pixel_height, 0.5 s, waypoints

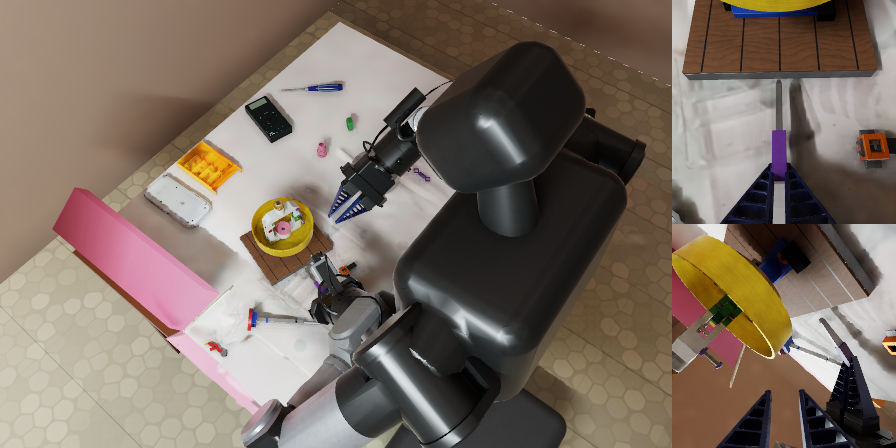R -9 1023 615, -71 55 -44, 69 65 -30, 21. L -36 1128 482, -40 71 59, 82 -1 57, 10. Camera 1153, -1 86 50, 100 1 0

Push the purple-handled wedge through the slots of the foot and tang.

R335217130500500500499 L312275039505500504490
